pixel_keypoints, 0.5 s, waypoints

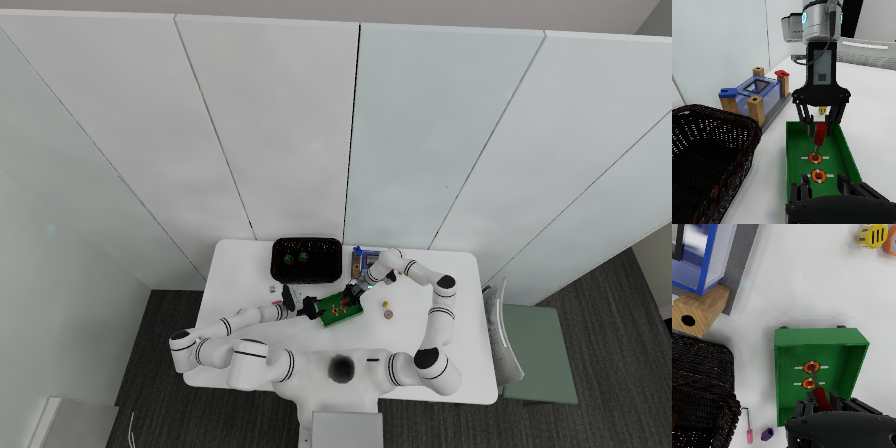R 39 307 1399, -47 60 65, 38 80 -46, 17. L -60 322 1375, 71 6 70, 38 80 -46, 32. Camera 1462, 1 -50 -86

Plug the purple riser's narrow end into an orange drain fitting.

R525594503509612500511619505 L461628500487630502483616498
